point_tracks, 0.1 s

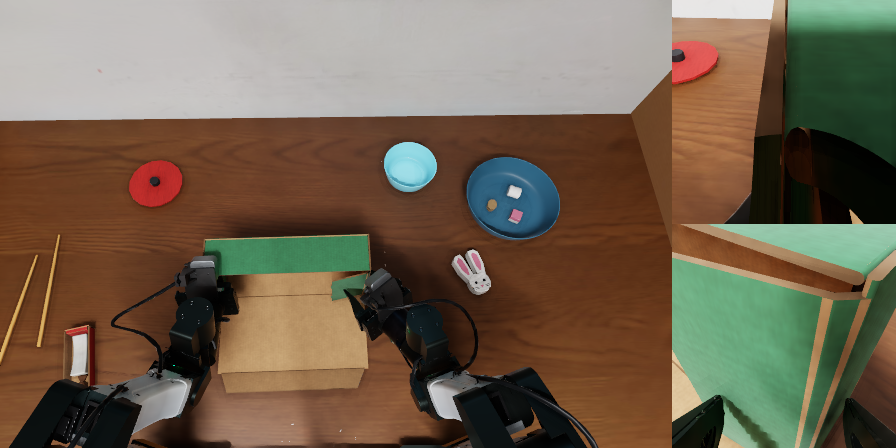R 47 117 839, -58 -56 60, 79 -57 23, 58. L -234 85 851, -5 -70 71, 100 -4 2, 9. Camera 896, 1 -41 -91
0: (403.0, 329.7, 0.767)
1: (344.9, 298.0, 0.830)
2: (376.6, 273.4, 0.847)
10: (204.8, 321.1, 0.766)
11: (222.5, 267.5, 0.852)
12: (207.5, 268.2, 0.851)

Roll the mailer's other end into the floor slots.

0: (389.5, 333.4, 0.767)
1: (344.9, 288.3, 0.840)
2: (380.2, 274.9, 0.852)
10: (205.2, 321.0, 0.766)
11: (221.9, 267.7, 0.852)
12: (211.5, 268.0, 0.852)
